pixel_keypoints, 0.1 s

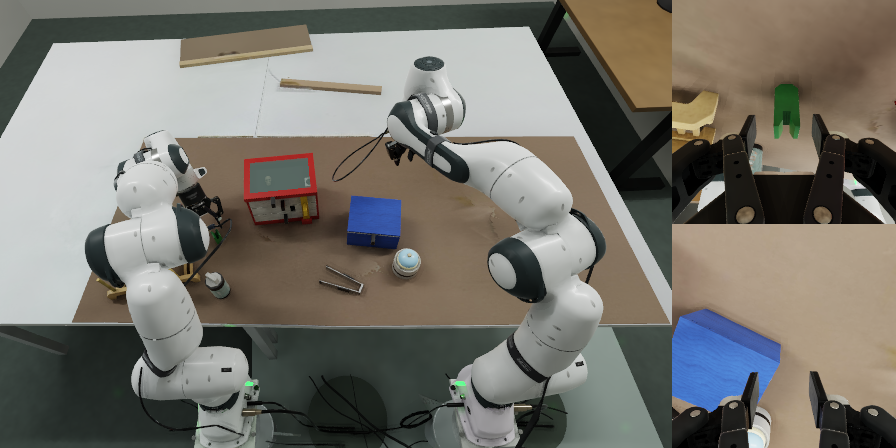R 209 -200 1144, 0 49 87, 94 -31 17, 43. L -416 19 1245, 33 82 46, 83 -49 28, 54. Camera 1130, -1 -51 -86

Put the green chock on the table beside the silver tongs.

R574363500557409499577399500 L364470512392507512369525511
